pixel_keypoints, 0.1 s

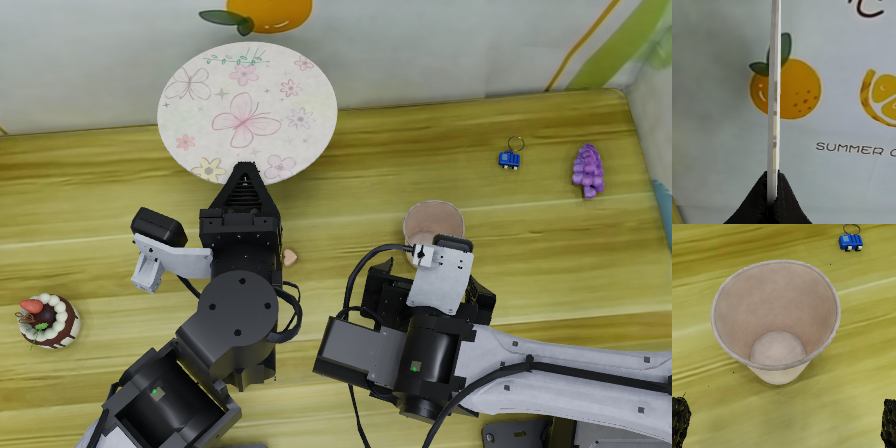R 111 63 765, 19 -49 85, 97 22 -9, 94. L -86 -48 618, -5 -89 46, 3 -46 -89, 3. Camera 834, 0 -36 -93

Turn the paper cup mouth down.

R584674499545563500639594499 L409593486410407486413423480
